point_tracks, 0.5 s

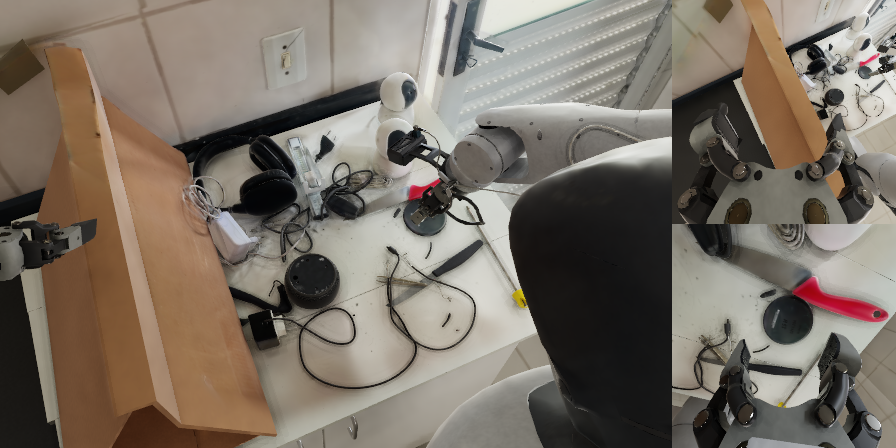R 179 -36 1101, -24 33 91, 70 -59 40, 95. L -332 -2 650, 3 -32 95, 100 4 -1, 121. Camera 956, 0 -55 -83
0: (459.3, 179.6, 0.992)
1: (411.7, 223.1, 1.079)
2: (451.0, 187.7, 1.124)
10: (-32.4, 264.1, 0.536)
11: (98.3, 225.2, 0.649)
12: (-27.9, 219.8, 0.651)

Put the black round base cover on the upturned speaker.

0: (454.9, 182.3, 1.005)
1: (407.9, 224.2, 1.093)
2: (448.0, 189.3, 1.137)
